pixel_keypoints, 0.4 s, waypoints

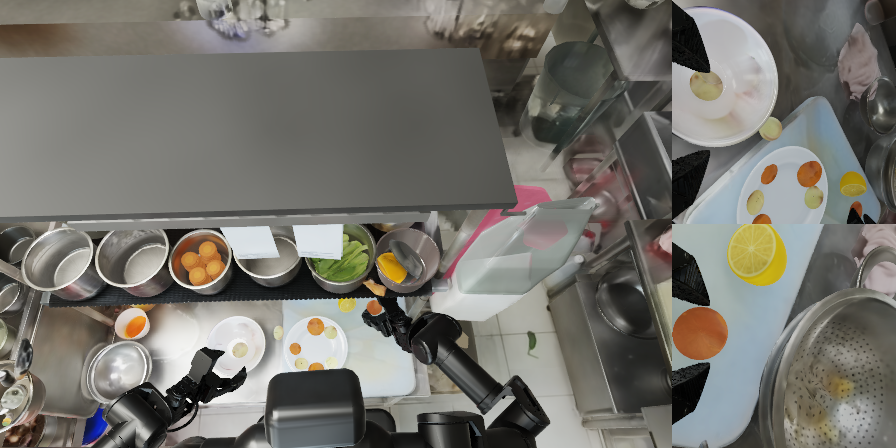R 127 271 1406, -27 -12 96, 89 -41 20, 54. L -288 387 1229, 35 -13 93, 83 49 -25, 72. Camera 1411, 0 -45 -90

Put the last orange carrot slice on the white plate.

R553642500530631500546618499 L373732500413717499386688501
